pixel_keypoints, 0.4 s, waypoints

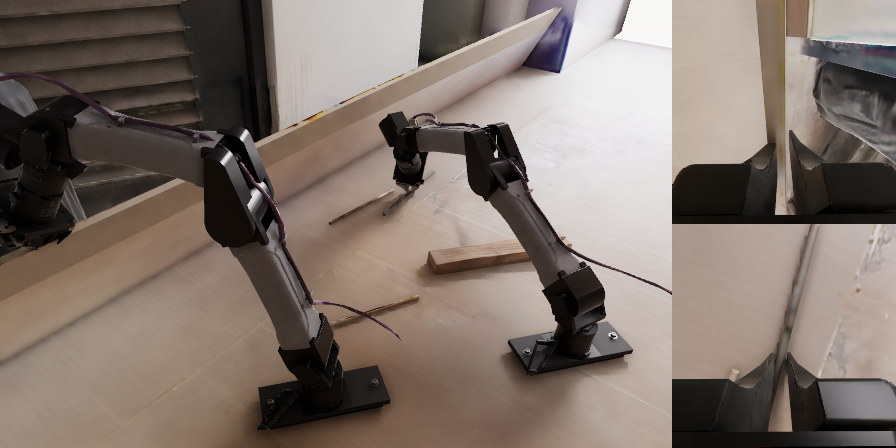R 204 -101 1423, 25 20 95, 94 19 -29, 13. L -459 38 819, -51 71 48, -69 -67 25, 10. Camera 746, 0 -82 -57

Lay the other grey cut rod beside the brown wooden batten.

R582399464584422465590424467 L228460507206538504212551507
